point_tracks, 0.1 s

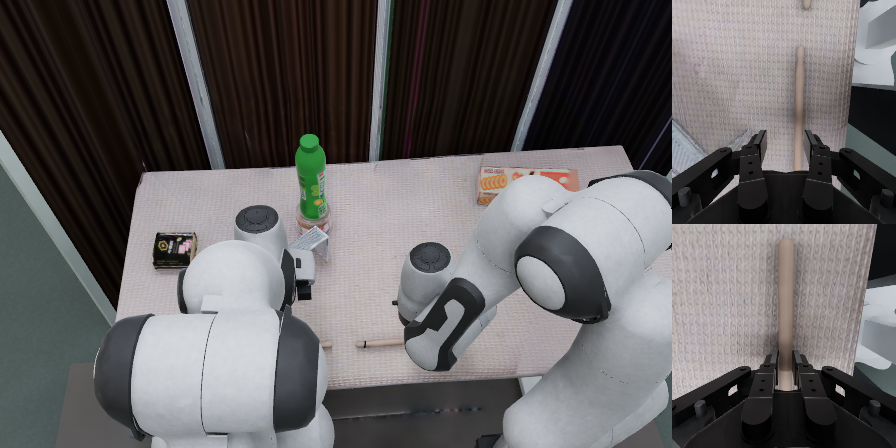R 162 245 1303, 0 58 82, 8 81 -57, 14. L -124 184 1234, 1 59 81, 8 81 -59, 40. Camera 1229, 0 -58 -81
0: (417.4, 312.4, 1.205)
1: (410.3, 330.6, 1.313)
2: (412.7, 345.2, 1.294)
10: (269.5, 284.3, 1.137)
11: (275.4, 327.6, 1.216)
12: (274.9, 301.3, 1.251)

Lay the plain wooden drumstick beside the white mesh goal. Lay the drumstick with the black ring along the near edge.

0: (414.1, 313.0, 1.211)
1: (407.6, 334.1, 1.315)
2: (408.9, 342.8, 1.303)
10: (269.5, 284.4, 1.137)
11: (275.4, 327.6, 1.216)
12: (274.9, 301.3, 1.251)
